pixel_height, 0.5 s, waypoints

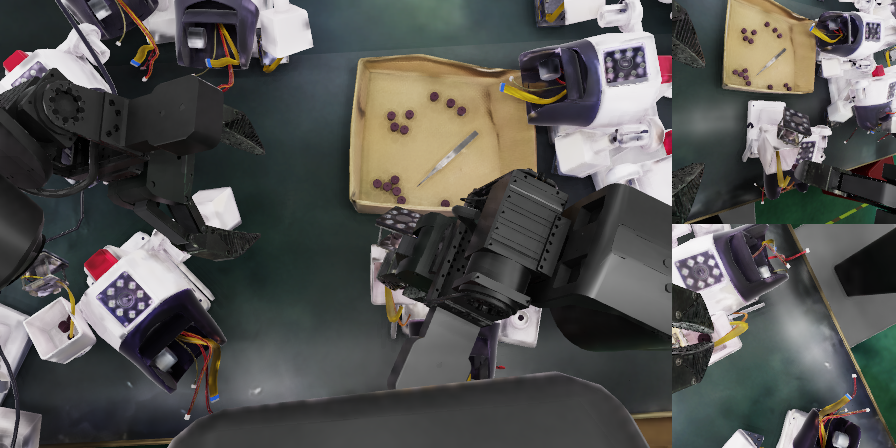R 71 707 62, -20 98 -4, -89 -16 42, 9. L -72 679 149, 62 78 -6, -2 -5 -100, 84. Camera 979, 0 98 18, 100 0 0

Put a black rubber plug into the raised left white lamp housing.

R397286248500499500496 L265197300500500500499
